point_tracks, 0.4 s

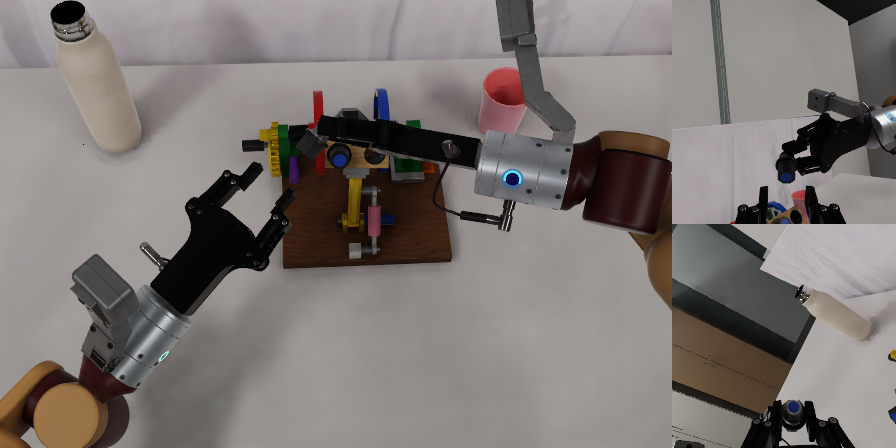R -5 -88 666, -95 -20 25, 25 3 97, 19. L -61 -35 662, 64 -76 8, 76 62 -20, 33. Camera 774, 0 -51 -86
0: (459.4, 152.0, 0.636)
1: (325.1, 125.7, 0.648)
2: (336.1, 132.3, 0.685)
10: (182.5, 286.9, 0.652)
11: (290.7, 204.1, 0.656)
12: (247.8, 168.8, 0.667)

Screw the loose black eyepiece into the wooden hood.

0: (465.2, 142.2, 0.639)
1: (333.0, 117.4, 0.654)
2: (337.2, 122.3, 0.673)
10: (195.5, 273.3, 0.655)
11: (303.3, 191.3, 0.656)
12: (261.0, 155.9, 0.666)
